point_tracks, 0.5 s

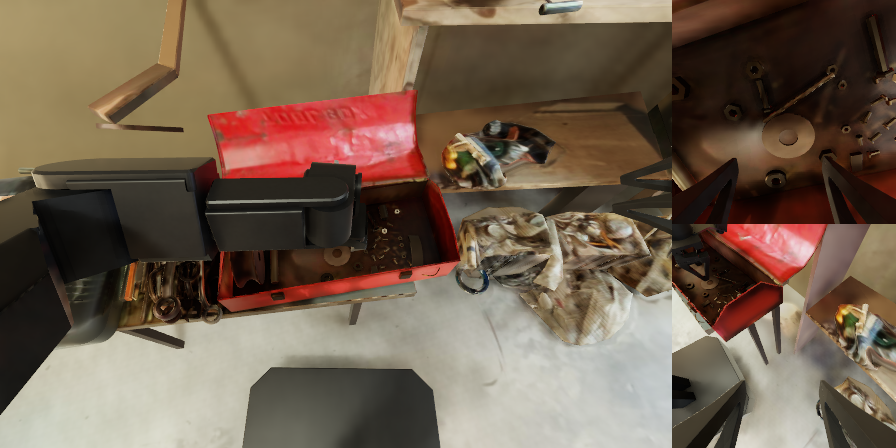R 394 -41 402, -63 -6 77, 57 -71 41, 56. L -5 36 542, -1 52 86, 100 8 -4, 66. Base. Camera 1367, 0 -50 -87
0: (789.6, 191.7, 0.309)
1: (623.6, 213.2, 0.387)
2: (633.4, 175.4, 0.418)
10: (332.9, 206.7, 0.439)
11: (356.7, 246.0, 0.540)
12: (309.4, 242.2, 0.543)
base: (0.000, 0.000, 0.000)

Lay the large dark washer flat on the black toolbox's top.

0: (789.6, 191.9, 0.309)
1: (623.6, 213.0, 0.387)
2: (633.4, 175.5, 0.418)
10: (334.6, 206.3, 0.440)
11: (357.9, 245.3, 0.541)
12: (310.6, 241.3, 0.544)
